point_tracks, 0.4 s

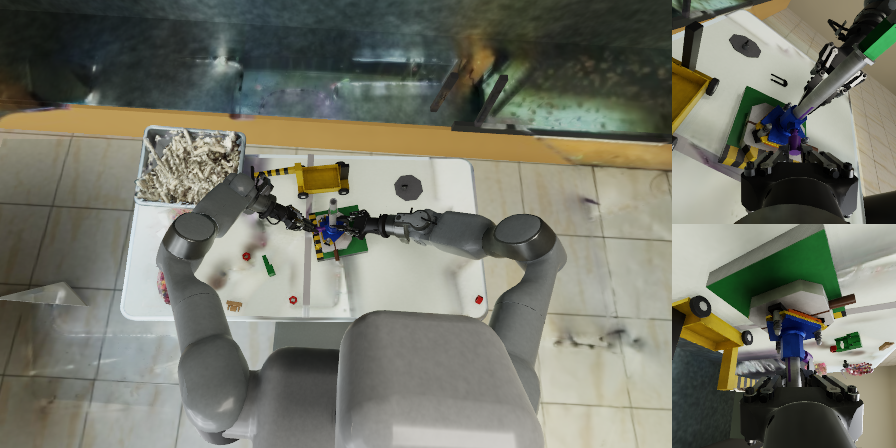R -6 -4 1319, -85 -6 53, -26 92 -31, 22. L -67 16 1346, 77 38 51, 21 60 -77, 18. Camera 1388, 1 -31 -95
0: (367.4, 225.0, 1.256)
1: (335.8, 216.7, 1.326)
2: (332.3, 228.7, 1.313)
10: (284.4, 214.7, 1.285)
11: (316.4, 232.7, 1.331)
12: (314.4, 225.5, 1.361)

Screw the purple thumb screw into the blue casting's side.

0: (367.5, 224.9, 1.256)
1: (334.9, 219.8, 1.322)
2: (333.3, 225.5, 1.316)
10: (285.9, 214.1, 1.285)
11: (317.4, 230.3, 1.338)
12: (316.2, 226.6, 1.353)
